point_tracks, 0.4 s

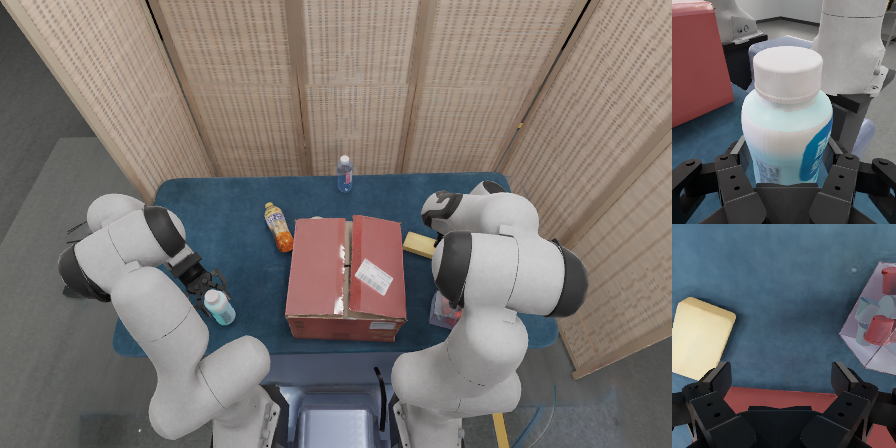R 326 106 1233, -21 59 78, 6 80 -59, 85. L -357 245 1190, 65 76 -3, -71 59 -39, 61. Camera 1211, -2 -55 -83
0: (457.5, 236.3, 1.139)
1: (436.5, 244.0, 1.264)
2: (443.9, 272.6, 1.202)
10: (192.6, 274.8, 1.194)
11: (206.9, 314.1, 1.174)
12: (228.9, 296.1, 1.206)

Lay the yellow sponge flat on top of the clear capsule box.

0: (444.6, 216.2, 1.192)
1: (433.9, 222.7, 1.322)
2: (427.0, 248.1, 1.267)
10: (192.9, 275.0, 1.203)
11: (204.0, 316.7, 1.179)
12: (232.2, 293.4, 1.218)
